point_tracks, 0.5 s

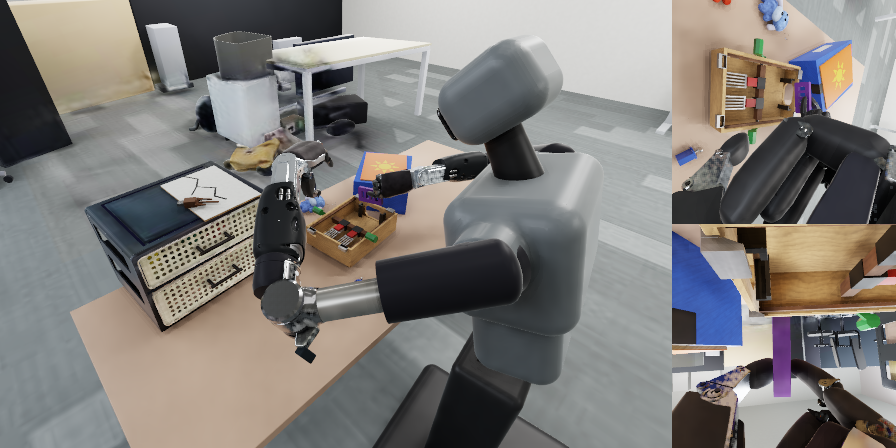R 102 -96 1061, -72 5 69, -61 42 -67, 9, tips 23 32 157, 9 50 147, -2 34 79, -16 33 80, -26 24 71. L -27 -105 819, 27 19 95, 38 -92 7, 60, tips -23 2 164, -11 75 149, 2 34 81, 17 33 81, 27 23 72. Camera 679, 0 -81 -59
0: (404.3, 186.9, 0.978)
1: (372.7, 190.2, 1.070)
2: (367.5, 193.6, 1.051)
3: (0.023, 0.032, 0.157)
4: (0.009, 0.050, 0.147)
5: (-0.002, 0.034, 0.079)
6: (-0.016, 0.033, 0.080)
7: (-0.026, 0.024, 0.071)
10: (306.5, 160.0, 0.706)
11: (330.9, 162.8, 0.822)
12: (317.8, 194.2, 0.816)
13: (-0.023, 0.002, 0.164)
14: (-0.011, 0.075, 0.149)
15: (0.002, 0.034, 0.081)
16: (0.017, 0.033, 0.081)
17: (0.027, 0.023, 0.072)

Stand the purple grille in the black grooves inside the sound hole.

0: (405.3, 187.3, 0.985)
1: (373.9, 191.2, 1.077)
2: (370.2, 193.8, 1.064)
10: (306.6, 160.0, 0.706)
11: (331.5, 161.5, 0.822)
12: (317.3, 195.6, 0.816)
13: (-0.023, 0.003, 0.164)
